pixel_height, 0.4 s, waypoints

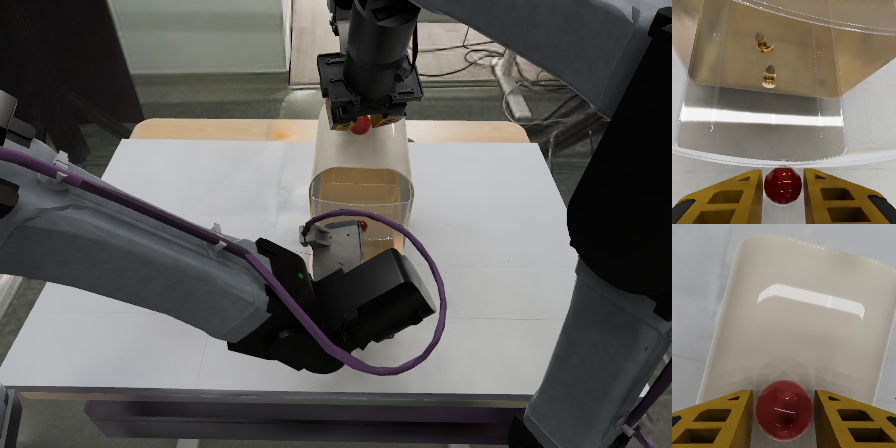R 30 329 482, -7 91 42, 98 -1 19, 27. L 27 496 339, 21 67 71, 96 -27 -3, 17. Camera 559, 0 73 68, 100 0 0

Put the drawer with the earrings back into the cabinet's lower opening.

R360122227498499499473 L358300053498502501483
